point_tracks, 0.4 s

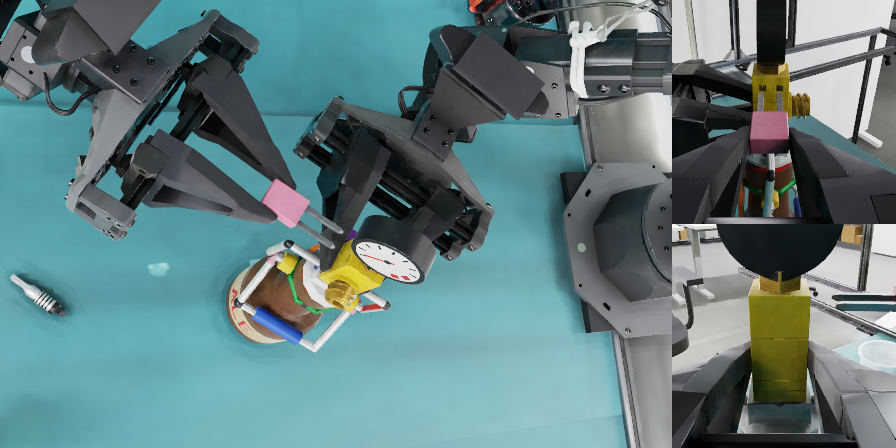R 10 31 533, -41 78 -47, -81 -55 -20, 26. L -42 -19 489, 80 57 18, -47 79 -40, 19. Camera 696, 37 -21 -90
0: (413.7, 142.3, 0.589)
1: (376.8, 285.0, 0.538)
2: (324.2, 250.0, 0.529)
10: (110.8, 81.3, 0.467)
11: (255.3, 217.8, 0.482)
12: (286.0, 170.5, 0.497)

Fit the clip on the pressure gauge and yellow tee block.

0: (413.1, 142.3, 0.590)
1: (362.2, 275.3, 0.535)
2: (339.1, 259.9, 0.531)
10: (118.2, 81.4, 0.464)
11: (262.8, 218.5, 0.482)
12: (291.1, 174.5, 0.497)
